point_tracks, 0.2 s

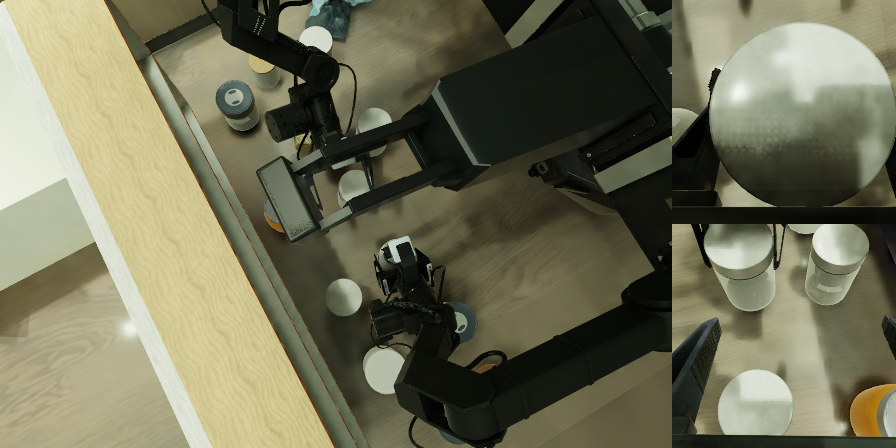R 18 -58 845, 28 89 35, -94 32 -6, 101. L 130 75 928, -17 -44 88, 95 -32 3, 82. Camera 1055, 0 -18 -98
0: (327.4, 135.7, 0.803)
1: (374.0, 184.8, 0.849)
2: (315.9, 204.4, 0.842)
10: (414.8, 290.9, 0.822)
11: (418.4, 251.4, 0.929)
12: (373.9, 266.4, 0.926)

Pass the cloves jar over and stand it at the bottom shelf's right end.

0: (327.5, 135.7, 0.803)
1: (374.1, 184.8, 0.849)
2: (316.0, 204.4, 0.842)
10: (396.8, 277.1, 0.767)
11: (396.0, 237.5, 0.873)
12: (359.4, 249.7, 0.869)
